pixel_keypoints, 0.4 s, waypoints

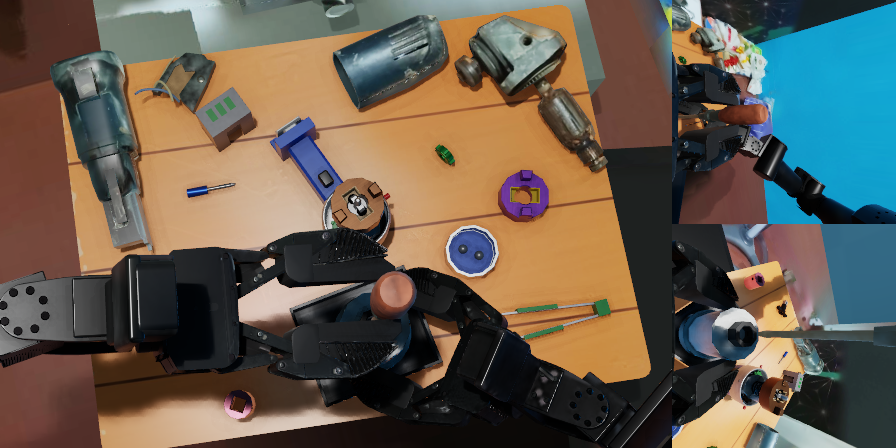R 28 98 941, -79 -25 57, 41 -90 17, 65. L 33 55 700, 95 -4 31, 9 98 -18, 29. Camera 1016, 0 -19 -98

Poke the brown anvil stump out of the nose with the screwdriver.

R635712500514701501543600499 L363648515510643556499577552
